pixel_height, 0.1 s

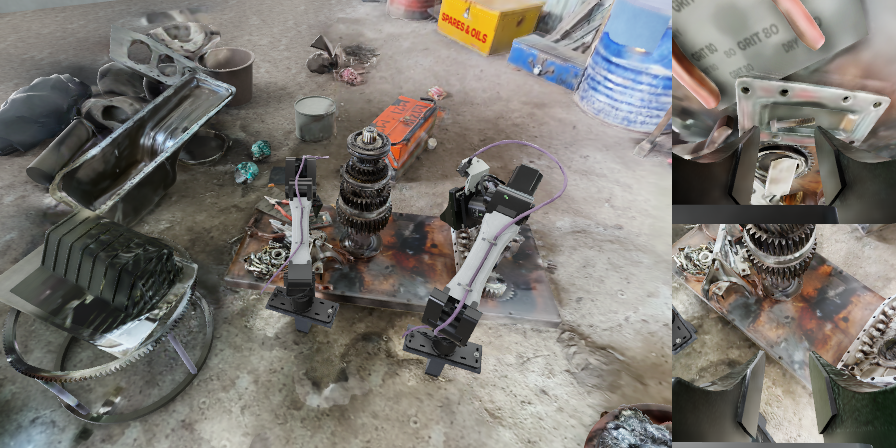R 295 649 676, -46 46 76, 86 0 52, 41. L -100 1066 1083, -7 99 11, 91 2 41, 52. Camera 1095, 1 72 70, 100 -1 0

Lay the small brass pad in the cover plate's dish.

R450213446500500500501 L313203081512520502501
